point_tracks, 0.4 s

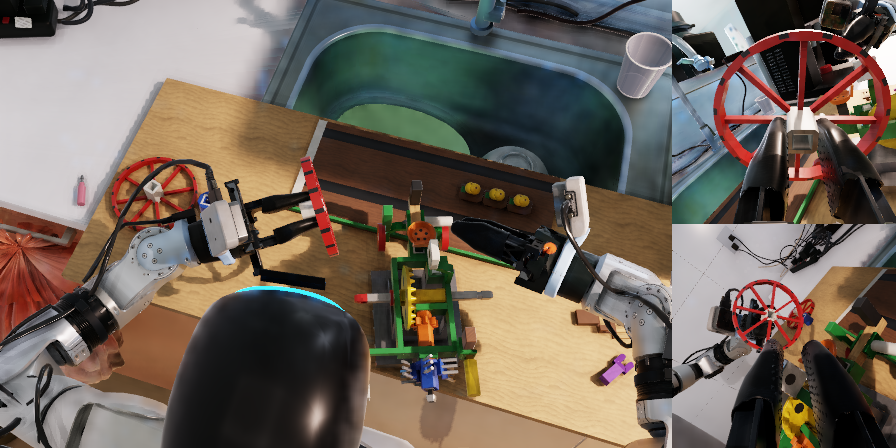R 137 4 766, -87 -40 30, 38 -14 91, 15. L -29 -15 802, 96 -29 0, 28 95 -9, 18. Camera 860, 0 -47 -88
0: (579.8, 276.1, 0.730)
1: (464.5, 230.4, 0.750)
2: (471.8, 225.7, 0.782)
10: (203.4, 241.4, 0.802)
11: (313.9, 226.5, 0.800)
12: (304.1, 193.3, 0.803)

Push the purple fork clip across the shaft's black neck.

0: (628.7, 358.4, 0.703)
1: (537.0, 262.5, 0.742)
2: (568.2, 264.1, 0.788)
10: (208.5, 290.2, 0.818)
11: (316.9, 294.7, 0.821)
12: (316.1, 277.2, 0.827)
